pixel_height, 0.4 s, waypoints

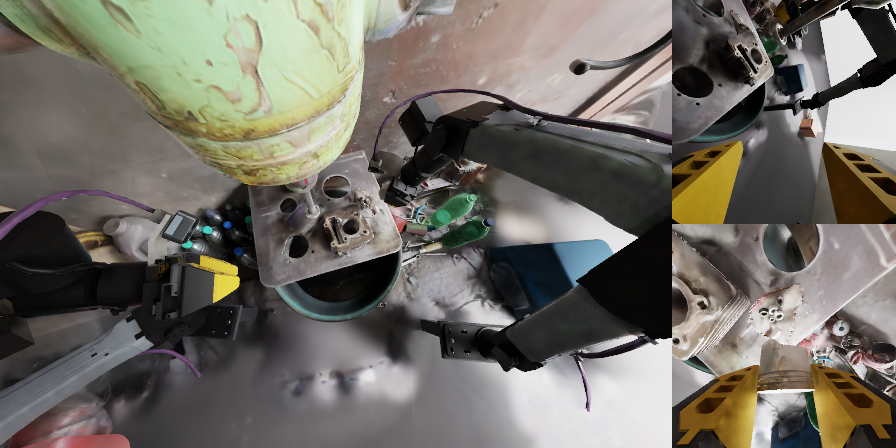R 140 454 278, -26 96 11, 40 1 92, 47. L -178 305 37, 87 48 14, 50 -81 -30, 78. Camera 551, -3 93 37, 100 3 0

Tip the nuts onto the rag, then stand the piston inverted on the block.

R393194103494539489483 L230275245500500500501
